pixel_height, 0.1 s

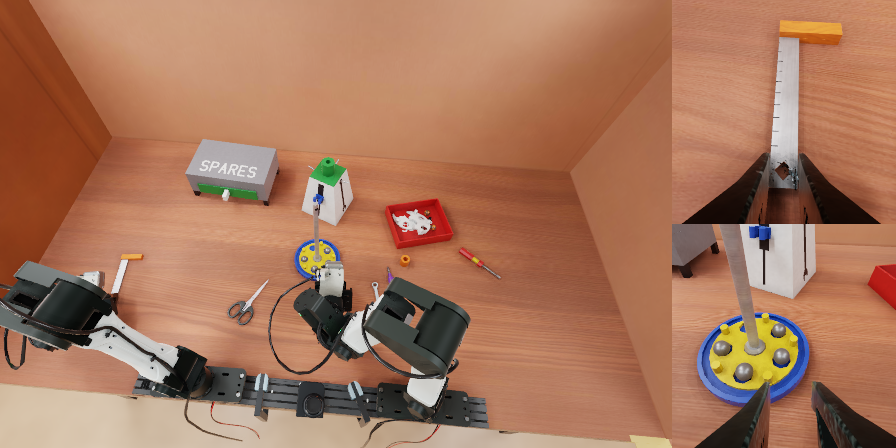R 7 852 403, 1 41 91, 100 -1 0, 27. L -559 905 364, -4 68 73, 100 -1 7, 18. Camera 920, 2 83 55, 100 -2 0

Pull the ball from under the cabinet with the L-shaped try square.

R331277069500500500499 L104294034502501504485
